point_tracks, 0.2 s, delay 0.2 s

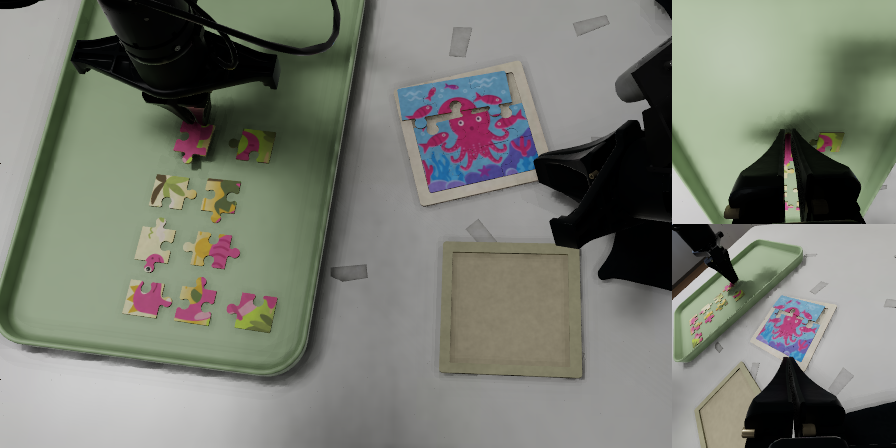R 166 -43 725, -63 -12 77, 71 -50 50, 0. L -117 -98 800, 12 40 91, 98 11 -17, 6. Camera 709, -14 -36 -92
0: (694.5, 181.1, 0.633)
1: (543.5, 174.6, 0.720)
2: (558.8, 162.4, 0.730)
10: (157.7, 25.8, 0.690)
11: (213.1, 110.0, 0.798)
12: (183.8, 107.3, 0.802)

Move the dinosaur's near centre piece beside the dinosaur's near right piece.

0: (694.4, 180.9, 0.633)
1: (543.4, 174.6, 0.720)
2: (558.8, 162.4, 0.730)
10: (161.1, 30.0, 0.695)
11: (213.7, 111.2, 0.803)
12: (189.6, 108.8, 0.807)
